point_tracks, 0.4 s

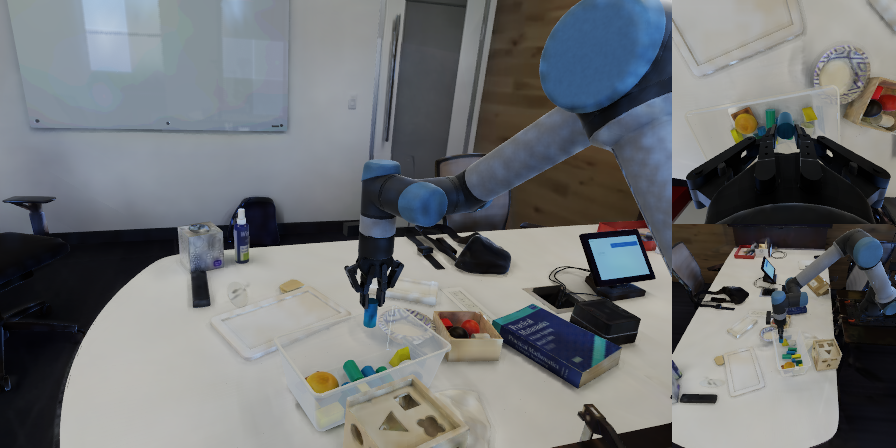R 80 165 940, -4 95 30, 94 -7 35, 27. Camera 650, 6 -94 -34
0: (376.0, 247.7, 0.904)
1: (362.7, 300.2, 0.932)
2: (382.0, 297.3, 0.948)

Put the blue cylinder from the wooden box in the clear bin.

0: (372.9, 286.4, 0.935)
1: (365.5, 335.3, 0.967)
2: (373.6, 333.8, 0.974)
